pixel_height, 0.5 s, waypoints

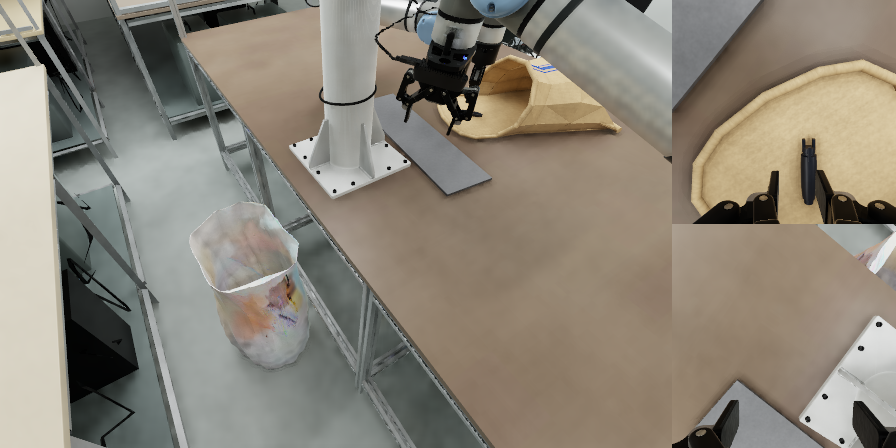R 185 408 625, -9 100 3, -91 -9 41, 88. L 422 556 1021, -1 100 0, 40 0 92, 33. Camera 634, -1 75 66, 100 2 0

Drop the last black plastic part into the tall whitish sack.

R427127226500500500500 L478094083500498499499
